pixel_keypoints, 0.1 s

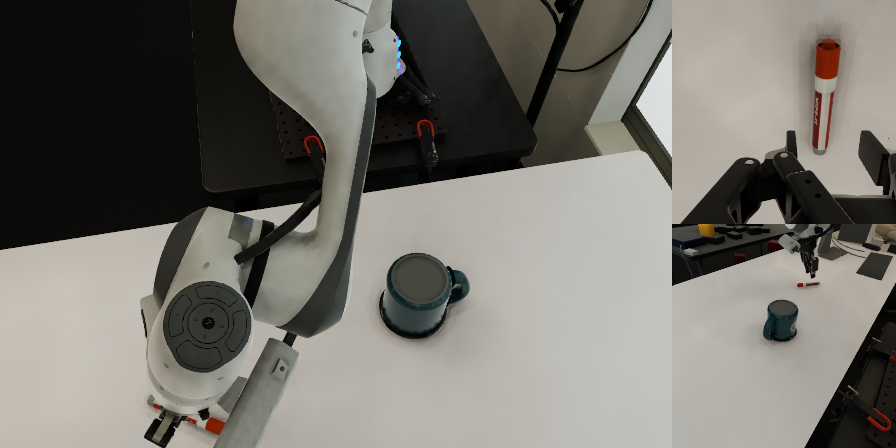R -199 229 755, -30 44 85, -40 75 -53, 51. Camera 816, 0 -57 -82

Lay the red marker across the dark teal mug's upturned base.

R356750533363738529335816528
